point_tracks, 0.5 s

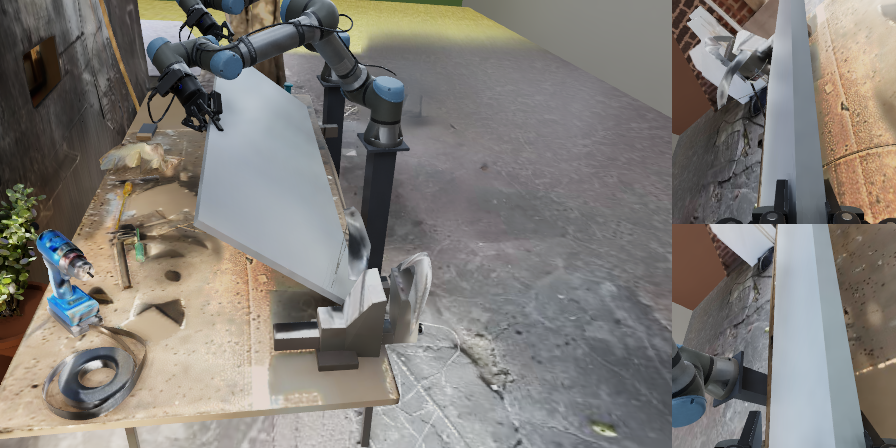R -416 -661 2060, 59 79 -18, -75 62 25, 59. L -321 -249 1428, 56 79 -27, -75 61 26, 22. Camera 804, 6 -85 -53
0: (210.4, 29.4, 2.082)
1: (234.8, 44.7, 2.050)
2: (220.4, 59.1, 2.070)
10: (193.7, 97.9, 1.460)
11: (210.0, 135.7, 1.434)
12: (220.9, 125.2, 1.423)

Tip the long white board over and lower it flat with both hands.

0: (209.5, 30.5, 2.083)
1: (233.8, 45.8, 2.052)
2: (219.6, 60.1, 2.072)
10: (192.6, 98.1, 1.459)
11: (211.8, 133.2, 1.429)
12: (217.0, 128.1, 1.424)
